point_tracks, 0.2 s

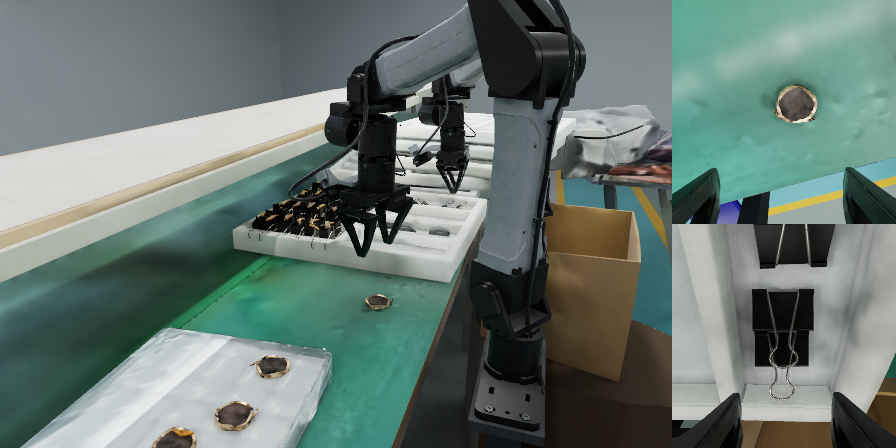R 290 -95 1275, 11 95 29, 36 -31 88, 50. L 61 28 833, 0 95 32, 65 -24 72, 69. Camera 411, -1 -95 -32
0: (452.4, 136.0, 1.240)
1: (452.2, 188.7, 1.244)
2: (456.7, 181.7, 1.305)
10: (376.6, 167.9, 0.795)
11: (390.4, 234.6, 0.865)
12: (357.1, 249.3, 0.802)

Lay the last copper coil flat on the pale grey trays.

0: (452.5, 131.4, 1.237)
1: (453.7, 184.1, 1.242)
2: (457.9, 177.2, 1.302)
10: (376.9, 175.5, 0.800)
11: (392.0, 241.8, 0.868)
12: (358.7, 256.8, 0.804)
